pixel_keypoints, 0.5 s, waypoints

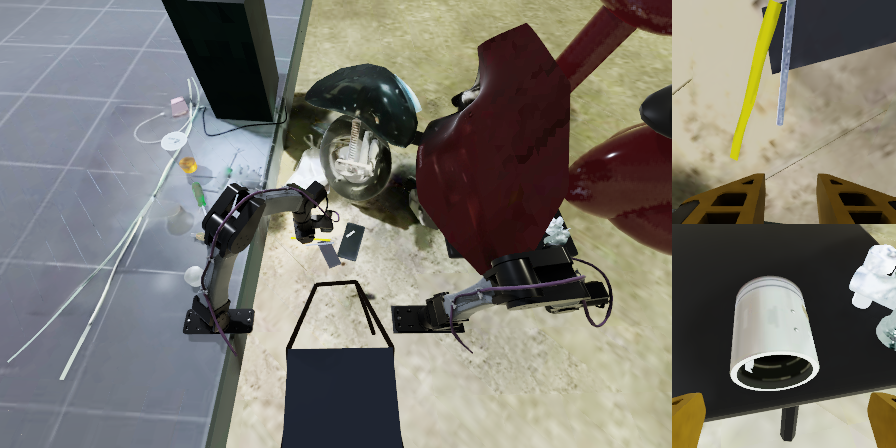R 590 100 861, 16 -58 80, 99 13 -10, 78. L -107 42 1021, 2 51 86, 19 85 -50, 22. Camera 896, 1 -46 -89

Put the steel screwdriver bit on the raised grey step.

R709593500673545501711552500 L471498528474526530473515524
